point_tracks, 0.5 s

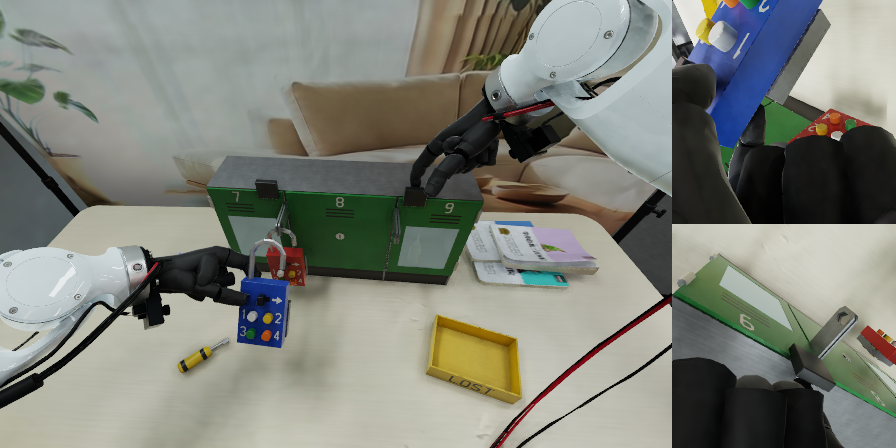R 177 -46 472, -39 90 19, -4 19 -98, 93, tips -49 -92 204, -44 -210 196, -20 -127 109, -5 -129 101, 11 -124 92. L -134 108 458, 93 37 -3, 7 -10 99, 21, tips -21 121 189, -25 152 183, -34 122 110, -15 126 105, -3 128 97. Camera 613, -1 -71 -70
0: (481.9, 123.9, 0.449)
1: (435.6, 192.8, 0.528)
2: (458.6, 199.4, 0.417)
3: (-0.049, -0.092, 0.204)
4: (-0.044, -0.210, 0.196)
5: (-0.020, -0.127, 0.109)
6: (-0.005, -0.129, 0.101)
7: (0.011, -0.124, 0.092)
10: (180.3, 264.2, 0.462)
11: (254.8, 288.9, 0.478)
12: (245.3, 297.6, 0.438)
13: (-0.021, 0.121, 0.189)
14: (-0.025, 0.152, 0.183)
15: (-0.034, 0.122, 0.110)
16: (-0.015, 0.126, 0.105)
17: (-0.003, 0.128, 0.097)

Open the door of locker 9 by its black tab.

0: (493.1, 137.0, 0.419)
1: (441.9, 207.8, 0.499)
2: (469.2, 219.7, 0.386)
4: (-0.044, -0.209, 0.196)
10: (180.4, 264.4, 0.462)
11: (252.6, 291.1, 0.468)
12: (248.0, 295.4, 0.448)
16: (-0.015, 0.126, 0.104)
